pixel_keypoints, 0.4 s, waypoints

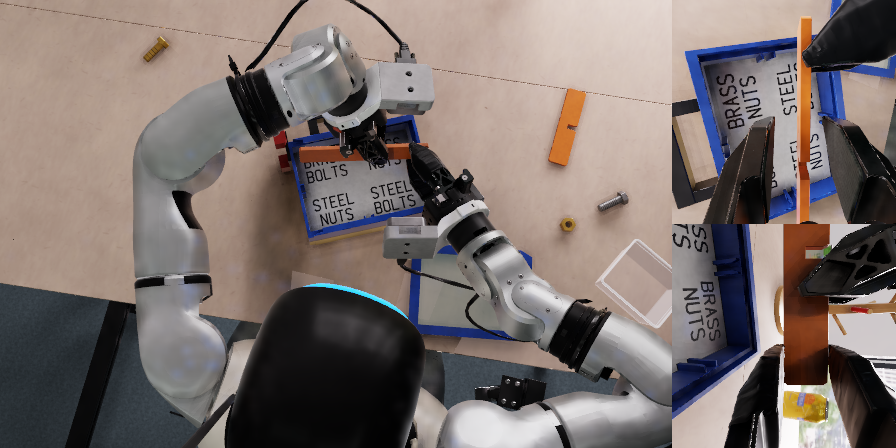R 91 -76 813, -49 -76 42, -1 -48 -88, 25. L 50 -88 812, 39 42 82, 4 88 -47, 27. Camera 920, 0 -18 -98

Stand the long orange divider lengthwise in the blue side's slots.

R637521500577409487579394514 L503297501546411501543365499
